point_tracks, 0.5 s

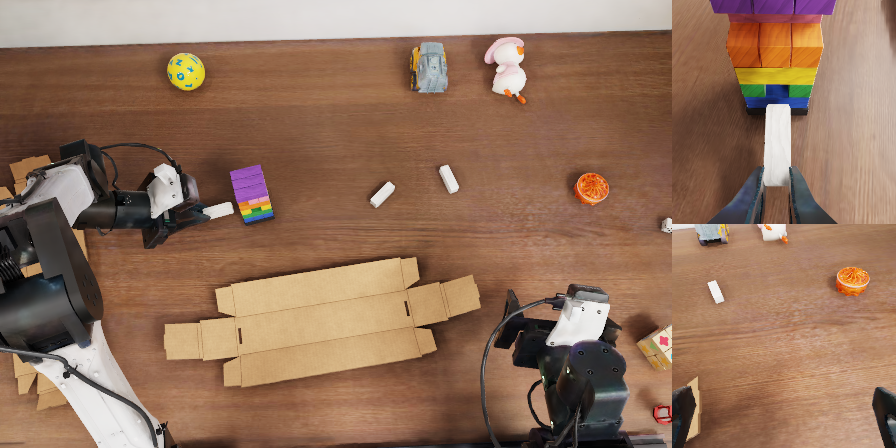R 290 109 795, 8 -65 76, 99 12 0, 100. L -216 -16 928, 78 3 63, 26 89 -36, 14. Camera 896, 0 -37 -93
0: (565.9, 377.0, 0.704)
1: (503.5, 297.9, 0.795)
2: (589.7, 308.6, 0.795)
10: (126.4, 210.6, 0.852)
11: (203.3, 223.3, 0.922)
12: (199.6, 204.6, 0.934)

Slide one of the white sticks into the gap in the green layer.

10: (129.0, 208.8, 0.851)
11: (205.4, 220.3, 0.922)
12: (202.1, 204.1, 0.932)
